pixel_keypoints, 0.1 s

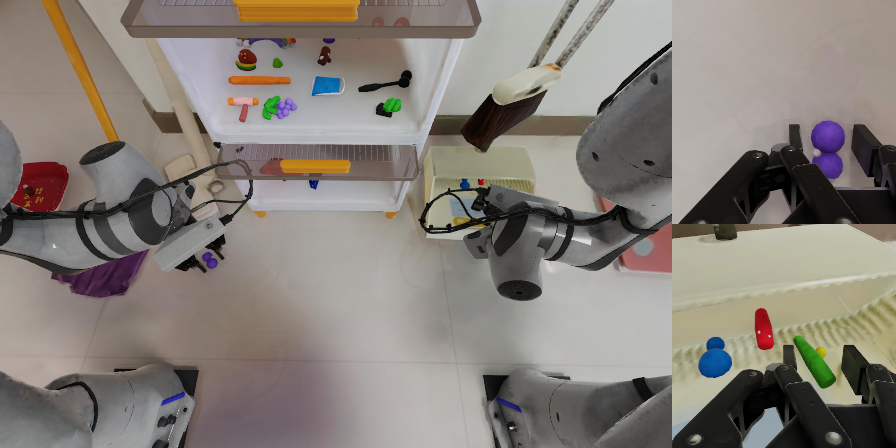R 430 -80 801, 29 -59 75, 95 29 -14, 43. L -304 91 734, 16 59 79, -76 59 -29, 46. Camera 711, -1 -43 -90

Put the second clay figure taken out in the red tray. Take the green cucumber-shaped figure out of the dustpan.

R666494500656454496665457504 L349515499371561507381551492
